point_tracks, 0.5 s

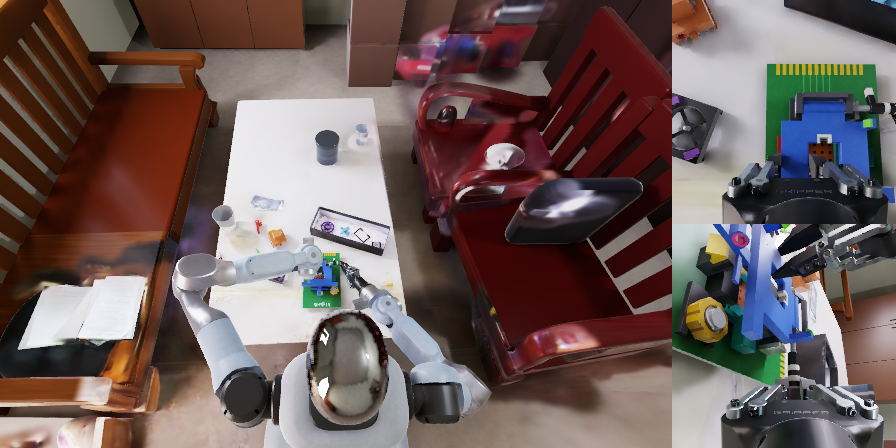R 23 166 1456, -51 -49 71, 1 -83 -56, 13. L -98 206 1419, -2 33 95, 100 0 2, 30. Camera 1383, 2 -53 -85
0: (357.5, 281.4, 1.371)
1: (341.4, 266.9, 1.465)
2: (341.5, 260.9, 1.447)
10: (310.2, 268.9, 1.305)
11: (318.0, 275.0, 1.419)
12: (305.5, 275.0, 1.418)

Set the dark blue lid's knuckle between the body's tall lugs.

0: (355.1, 281.4, 1.372)
1: (339.2, 265.8, 1.462)
2: (339.3, 262.1, 1.451)
10: (310.3, 269.0, 1.305)
11: (314.3, 275.1, 1.419)
12: (309.3, 275.1, 1.418)
